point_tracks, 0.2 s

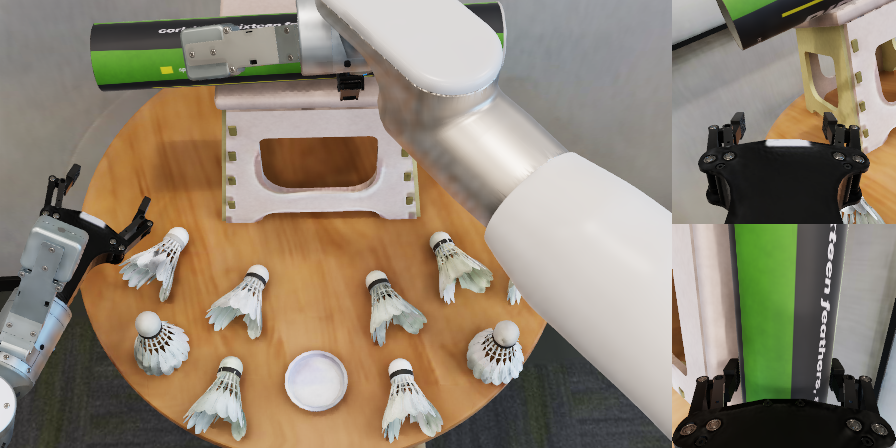R 9 -179 805, -4 -19 98, -7 -98 -19, 67. L -238 -30 836, 28 -77 57, 89 43 15, 71. Camera 859, -1 -50 -87
0: (352.1, 40.0, 0.687)
1: (347.8, 88.7, 0.813)
2: (342.0, -0.4, 0.797)
10: (51.2, 289.9, 0.767)
11: (146.9, 214.0, 0.842)
12: (65.4, 176.2, 0.829)

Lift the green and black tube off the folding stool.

0: (352.1, 42.3, 0.689)
1: (346.2, 71.1, 0.811)
2: (343.1, 23.6, 0.803)
